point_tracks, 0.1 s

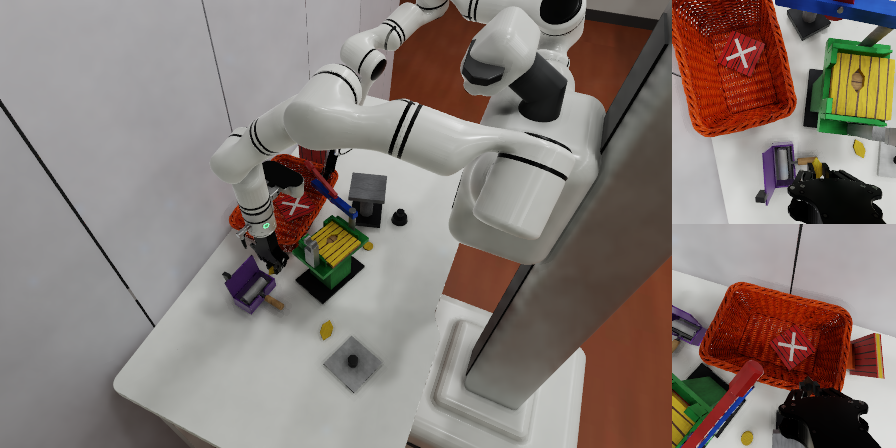R -27 -130 1122, -26 59 77, 9 -78 62, 16. L -135 93 948, 6 64 77, 80 43 -42, 17. Camera 912, 0 -64 -77
0: (338.0, 139.2, 1.030)
1: (324.8, 178.5, 1.110)
2: (326.3, 168.5, 1.133)
10: (263.5, 232.3, 0.856)
11: (280.2, 270.7, 0.940)
12: (267.6, 262.8, 0.955)

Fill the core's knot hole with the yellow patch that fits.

0: (325.1, 150.1, 1.065)
1: (308.8, 185.2, 1.145)
2: (310.5, 176.9, 1.165)
10: (273.6, 200.6, 0.853)
11: (288.6, 241.7, 0.938)
12: (278.2, 235.2, 0.951)
